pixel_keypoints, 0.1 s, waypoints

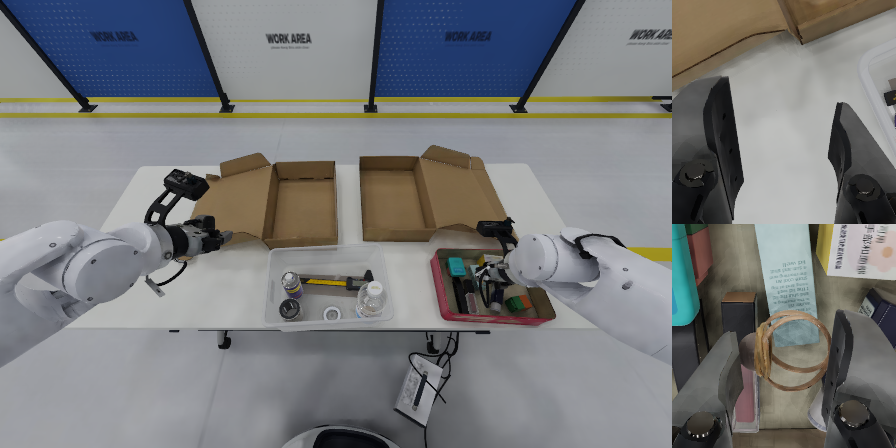R 381 134 660, 4 31 95, 100 4 -5, 38. L -248 16 557, 27 -13 95, 93 29 -22, 40. Camera 682, -1 -58 -82

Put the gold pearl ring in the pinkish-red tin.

R676572516638580513658582513 L337529501398518499373505502
